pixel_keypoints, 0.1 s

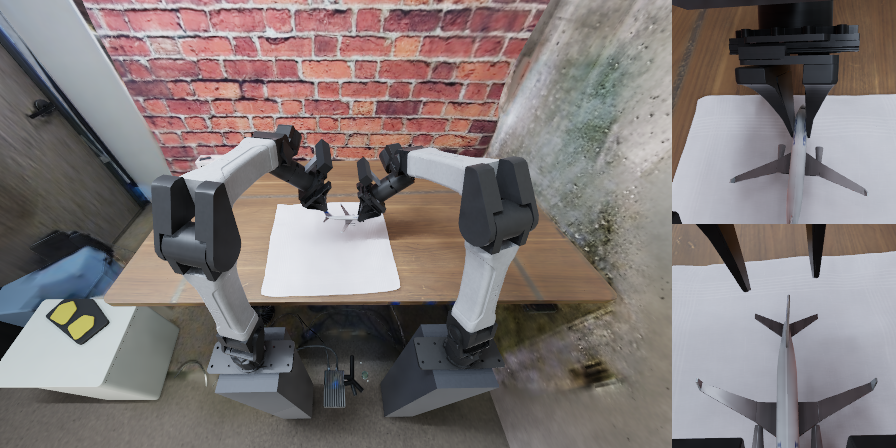R 80 -20 728, -75 47 47, 0 -71 71, 12. L -38 -60 682, 73 34 60, 11 80 -59, 40. Camera 633, -2 -68 -73

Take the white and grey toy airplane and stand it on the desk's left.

R558461500526494506525488494 L458446524491487514491462523
